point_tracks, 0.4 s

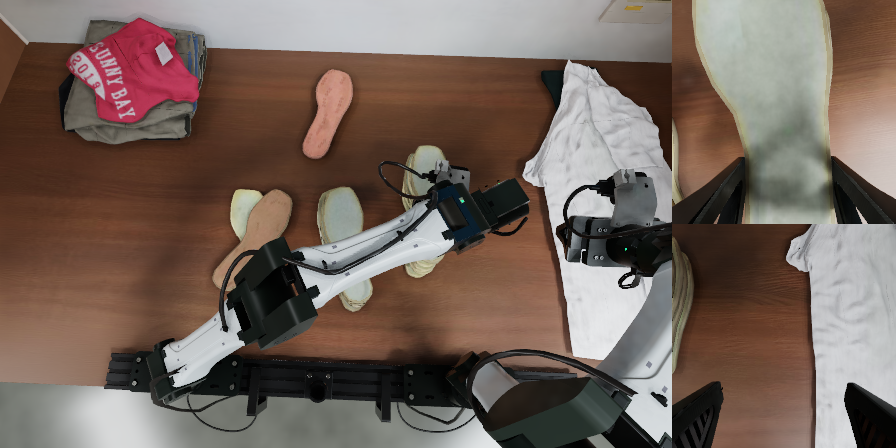R 396 14 627, 1 -15 99, 100 2 0, 80. L 180 -8 735, 8 -9 99, 98 17 -6, 55. Camera 810, 0 -31 -95
0: (645.0, 249.4, 0.508)
1: (555.2, 232.4, 0.627)
2: (618.6, 233.9, 0.627)
10: (446.5, 225.9, 0.616)
11: (453.8, 223.1, 0.733)
12: (413.3, 216.3, 0.737)

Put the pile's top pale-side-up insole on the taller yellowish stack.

0: (644.9, 249.4, 0.508)
1: (555.2, 232.3, 0.627)
2: (618.5, 233.9, 0.627)
10: (447.4, 227.6, 0.619)
11: (452.3, 224.5, 0.736)
12: (415.4, 217.4, 0.739)
